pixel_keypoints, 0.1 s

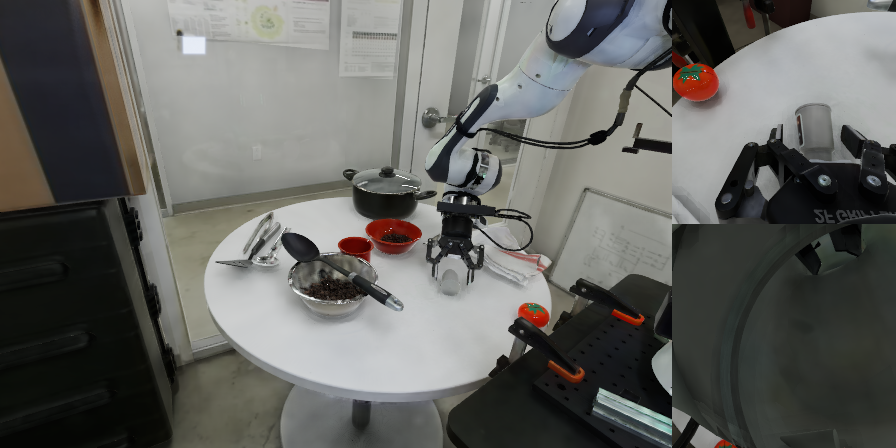R 282 139 857, -22 90 -38, -96 -12 26, 73. Camera 520, 1 -90 -44

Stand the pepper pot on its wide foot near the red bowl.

R618518499633590501596581499
